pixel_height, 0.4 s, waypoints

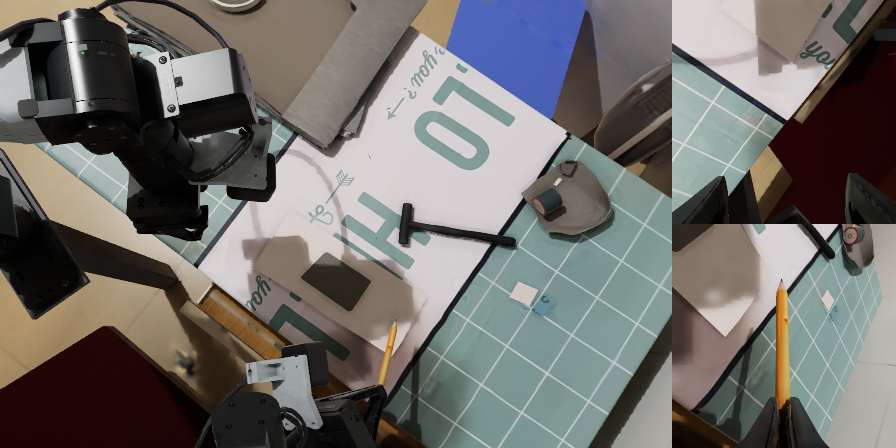R 38 717 -70, 61 64 48, 66 -74 15, 7. L -148 671 125, 10 96 -26, 7 -27 -96, 58. Camera 822, 0 99 16, 100 0 0

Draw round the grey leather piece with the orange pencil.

R407400093532522527493 L188200153504498501501
